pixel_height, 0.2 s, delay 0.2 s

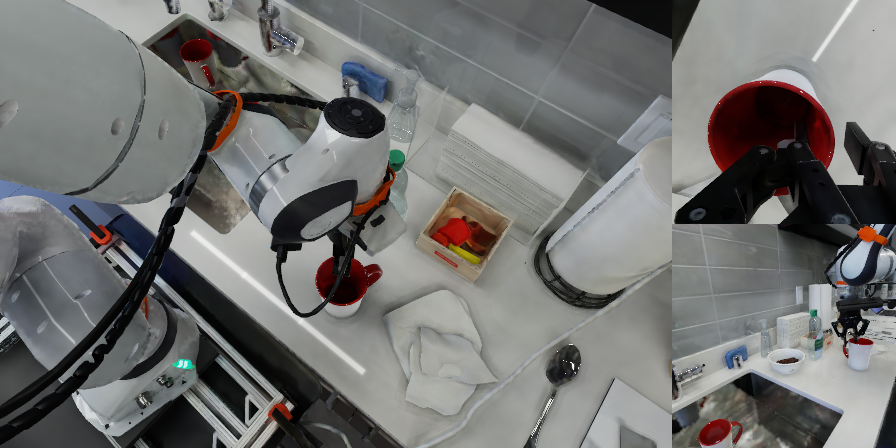R 18 717 289, -2 100 -8, 11 8 99, 32. Camera 822, 1 90 45, 100 -1 0

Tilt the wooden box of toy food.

R342254134500502500499
